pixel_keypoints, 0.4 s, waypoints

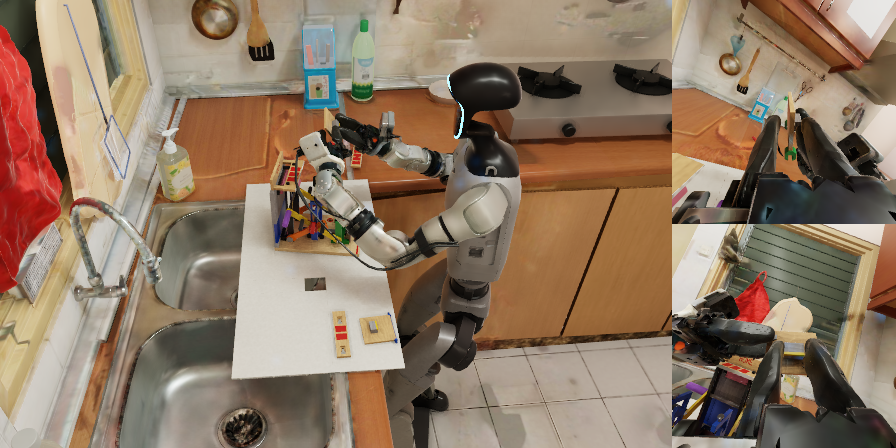R 9 -225 1315, -82 -33 -47, -1 -81 58, 22. L -17 -207 1287, 0 -82 57, 86 -29 -42, 22. Camera 919, 0 -77 -64

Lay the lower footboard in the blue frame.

R544385500504359505504350495 L492423500497360504489365496
